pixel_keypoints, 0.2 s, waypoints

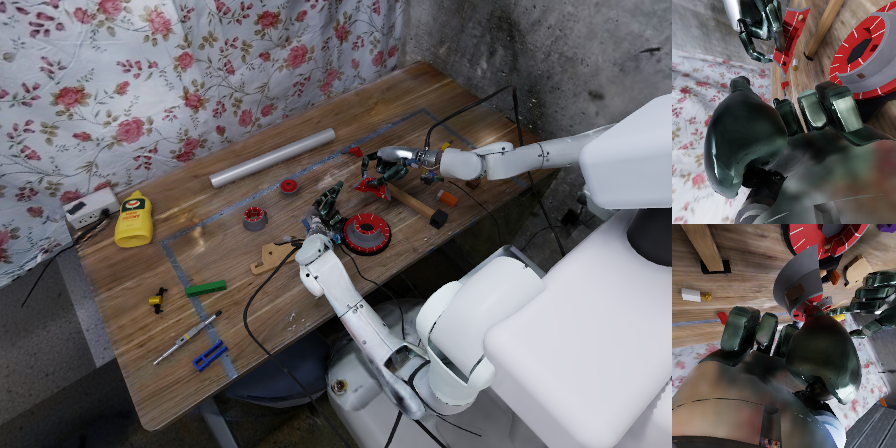R 87 -125 1159, -78 56 28, 41 80 -43, 15, tips 44 -144 240, 43 -169 240, 37 -138 147, 59 -137 142, 72 -143 123. L 6 -97 1114, 61 -73 31, -28 17 94, 54, tips -38 140 233, -36 206 231, -9 153 138, 12 156 132, 27 165 118. Camera 1002, 0 -59 -81

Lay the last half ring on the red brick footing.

R563425505530460514532468520t500500500 L481499500503463513513447509t500500500i500500500r500500500
